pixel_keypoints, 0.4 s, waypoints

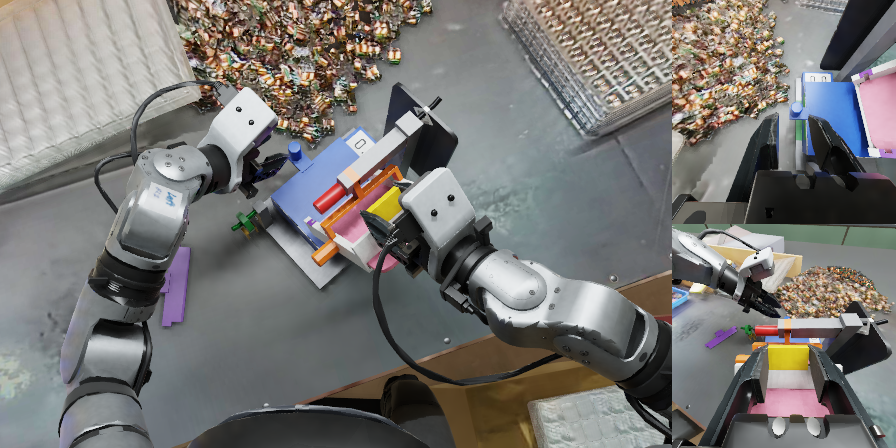R 50 -21 561, -61 -49 62, 74 -64 21, 40. L -76 -93 670, 53 -31 79, 68 71 -18, 31. Camera 718, 0 -28 -96

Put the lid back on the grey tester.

R635609620545498542558480525 L326420455421409460391362462
